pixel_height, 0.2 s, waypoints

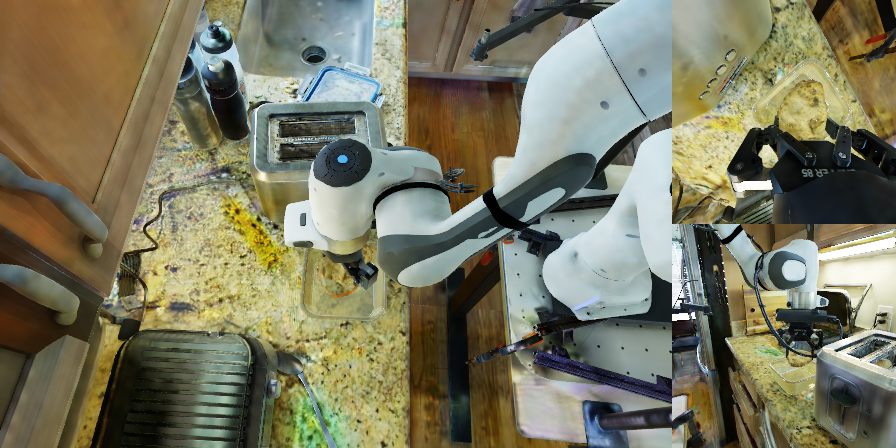R 13 757 289, 1 100 -1, 71 -1 -70, 78. Camera 850, 0 89 45, 100 0 0

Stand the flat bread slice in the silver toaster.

R341267109500501501501
